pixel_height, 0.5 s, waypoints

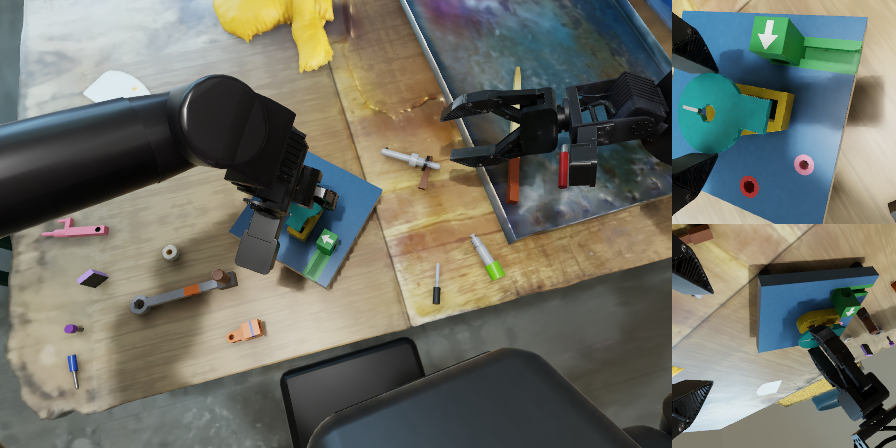R 186 540 335, -87 47 12, -39 -82 41, 77. L -55 612 257, 8 96 26, -95 0 31, 72. Camera 709, 0 95 32, 100 0 0

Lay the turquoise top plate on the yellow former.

R447136169500501500501 L308198093500500500459
